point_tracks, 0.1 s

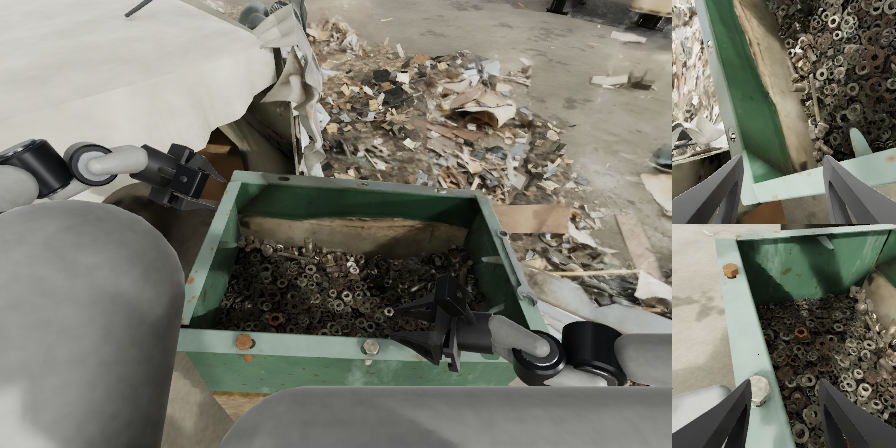R 101 159 529, -88 4 46, 31 -70 64, 42. L -224 -58 612, 59 29 75, -38 92 -6, 49. Base. Camera 779, -1 -69 -72
0: (481.3, 332.5, 0.474)
1: (395.7, 341.9, 0.509)
2: (403.0, 307.0, 0.549)
10: (148.2, 165.0, 0.522)
11: (206.9, 209.8, 0.610)
12: (221.8, 175.2, 0.615)
base: (0.000, 0.000, 0.000)

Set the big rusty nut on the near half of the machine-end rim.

0: (497.9, 323.3, 0.463)
1: (410.1, 334.6, 0.505)
2: (417.7, 299.9, 0.546)
10: (158.4, 171.3, 0.524)
11: (213.5, 216.1, 0.613)
12: (227.8, 181.1, 0.622)
